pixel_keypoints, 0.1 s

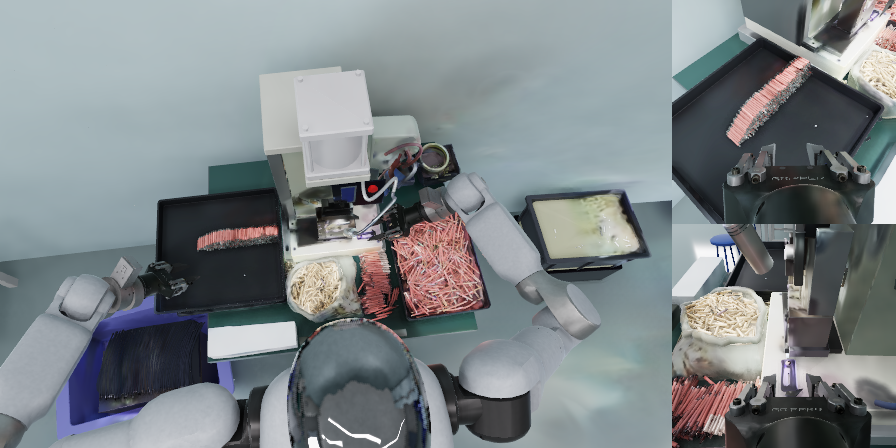R 92 25 1285, -77 33 54, -13 -92 37, 36. L -362 120 1170, 43 -11 90, 73 63 -27, 39. Camera 1288, -2 -38 -92

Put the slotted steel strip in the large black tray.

R570492502535526503532502501 L320587500366583499349559501
